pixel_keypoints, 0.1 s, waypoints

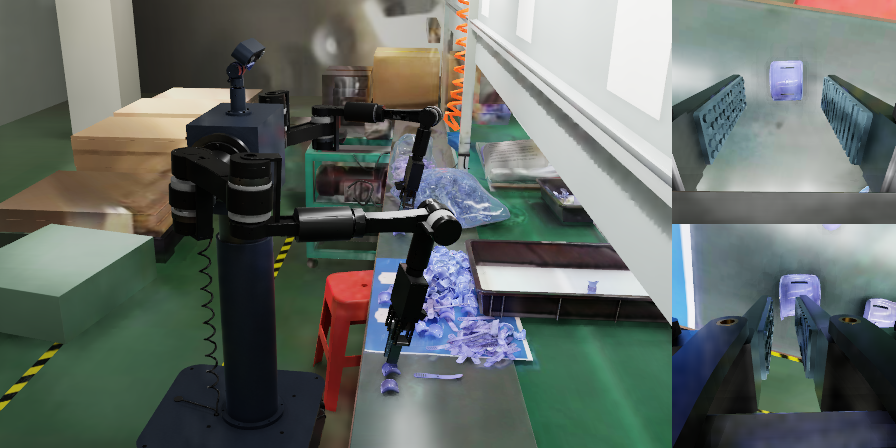R 124 289 1569, -20 90 38, 18 42 -89, 15. L 223 -20 2369, -20 92 33, -3 -34 94, 52. Base. Camera 856, 0 -94 -34

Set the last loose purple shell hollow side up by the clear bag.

R568615496553675498558692495 L574441500565485502567497498 B500500500
